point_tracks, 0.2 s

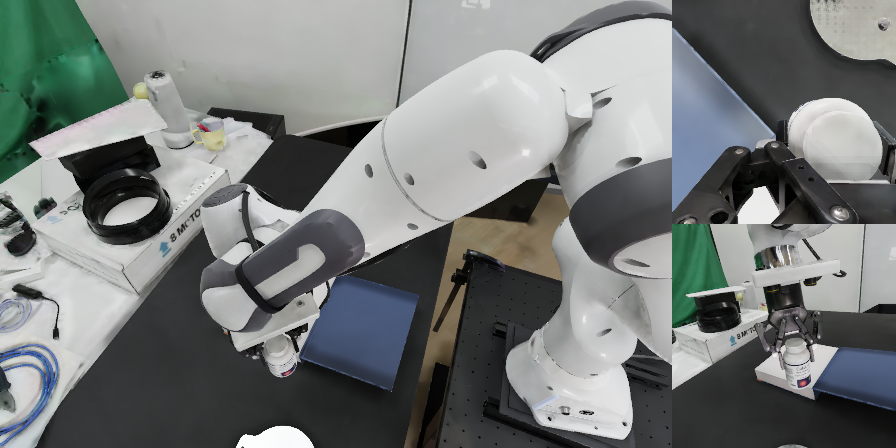R -106 243 712, 15 83 54, -90 33 -27, 56. Camera 842, 0 -67 -75
0: (263.8, 307.7, 0.647)
1: (298.5, 344.6, 0.722)
2: (260.2, 361.8, 0.702)

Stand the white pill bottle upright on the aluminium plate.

0: (265.8, 328.4, 0.616)
1: (288.8, 372.8, 0.682)
2: (268.8, 379.4, 0.674)
